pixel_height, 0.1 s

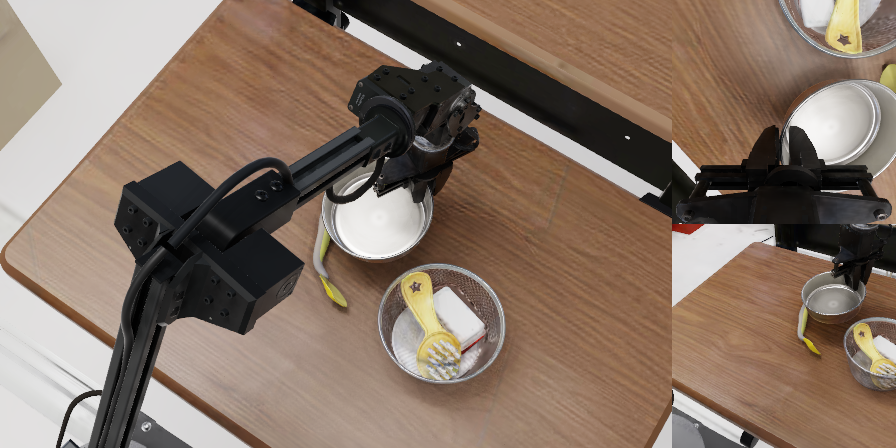R 78 792 390, -1 100 0, -88 -1 -48, 7. Camera 866, 0 91 40, 100 0 0

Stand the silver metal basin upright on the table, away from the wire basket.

R421178080501499499493
